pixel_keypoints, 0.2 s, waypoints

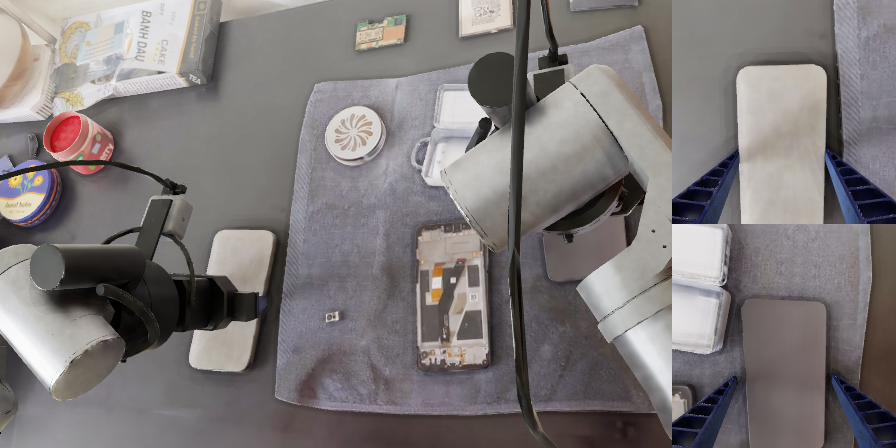R 240 -22 712, 35 1 94, 93 -12 -35, 97. L -122 85 829, 40 -1 92, 92 1 -40, 83. Camera 709, -37 -35 -86

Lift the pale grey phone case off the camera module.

R735462500695476493788459507 L332626500440612496353604504
